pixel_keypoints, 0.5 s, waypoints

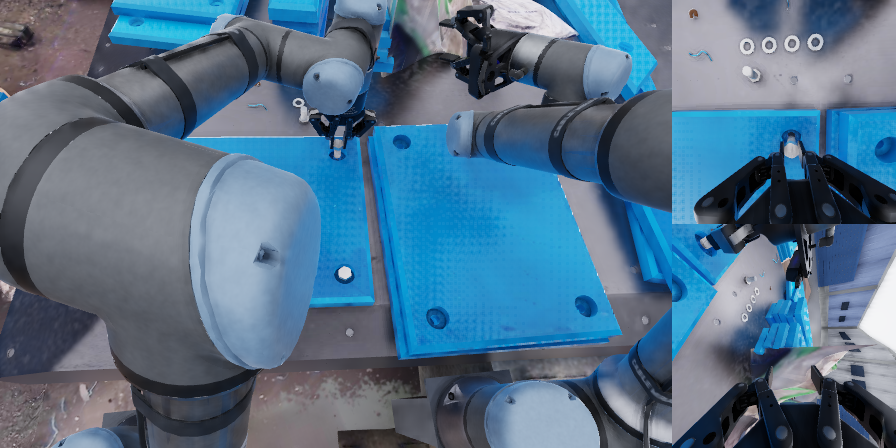R 215 -362 761, -59 -49 65, -19 -70 -69, 62. L 4 -176 830, -10 46 88, 99 0 12, 24. Camera 753, 5 -42 -91

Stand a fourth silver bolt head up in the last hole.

R660244500 L509327526506386521497386524
